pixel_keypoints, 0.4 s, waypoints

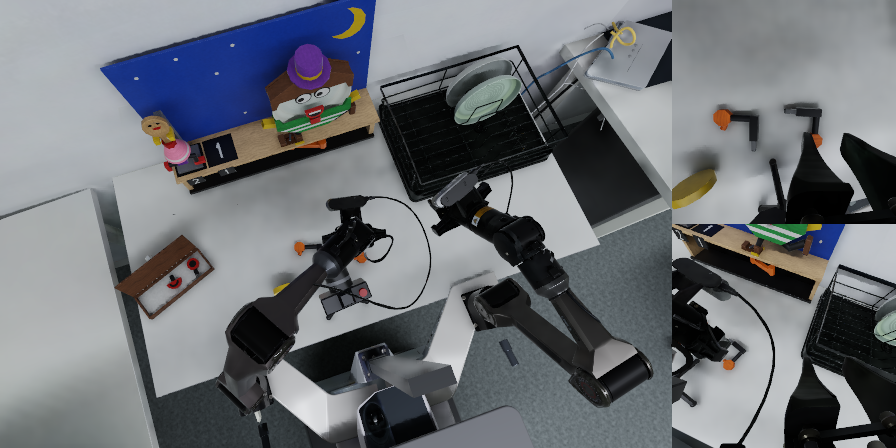R 225 -57 902, -38 -36 85, 75 -65 6, 35. L 44 31 1009, 4 5 100, 99 -10 -4, 35. Camera 1080, 0 -28 -96

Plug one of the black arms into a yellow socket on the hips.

R659500481610465473635445473 L531529534539532531515534529
